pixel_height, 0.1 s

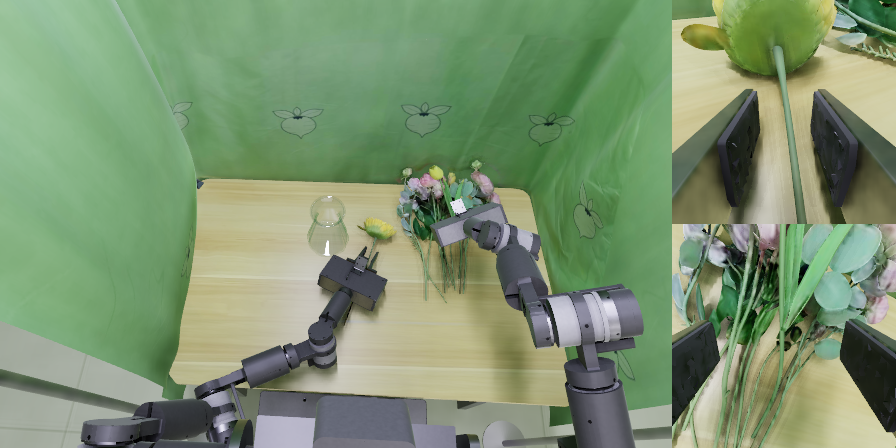R 320 1103 543, 5 84 53, 93 -24 29, 69. L 105 1229 494, 43 41 81, 89 -3 -46, 27. Camera 1246, 1 90 43, 100 -1 0

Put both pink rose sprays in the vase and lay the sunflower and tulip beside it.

R457219143500500500501 L370255017500499500473
